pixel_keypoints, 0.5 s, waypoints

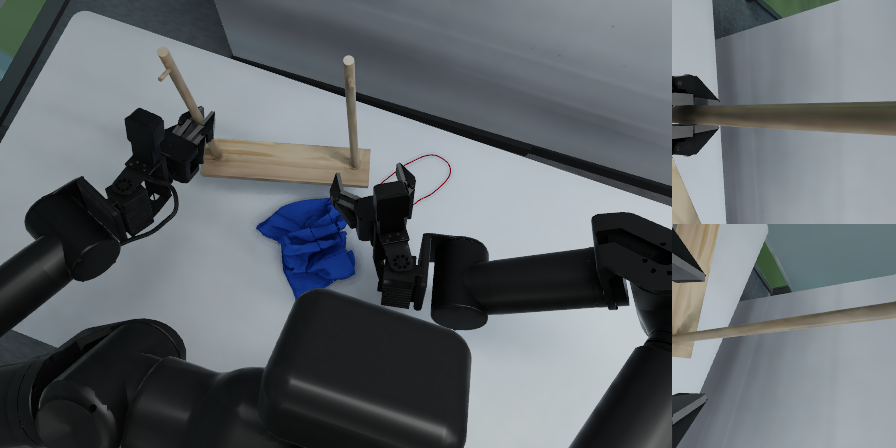R 53 -90 863, -17 -81 57, 98 -16 7, 95. L -230 -182 898, 38 -73 56, 91 41 -9, 15. Camera 1122, 0 -24 -97

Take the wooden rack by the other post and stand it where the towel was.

R548506502500428503564412502 L330414502374348503364343502
